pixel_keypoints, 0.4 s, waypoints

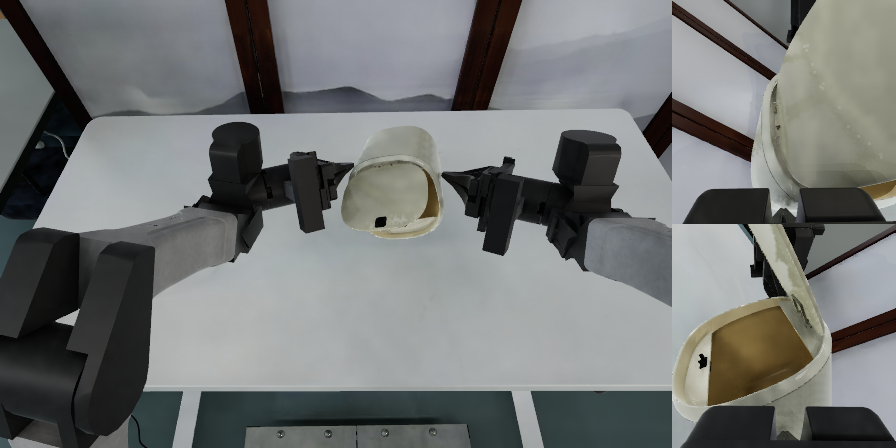R 174 -74 655, -84 -25 49, 6 -93 -37, 0. L 16 -91 672, 92 -24 32, 15 94 29, 0. Camera 644, -2 -59 -80

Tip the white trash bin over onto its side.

R706428467619413474622394480 L454416490530409482527390492
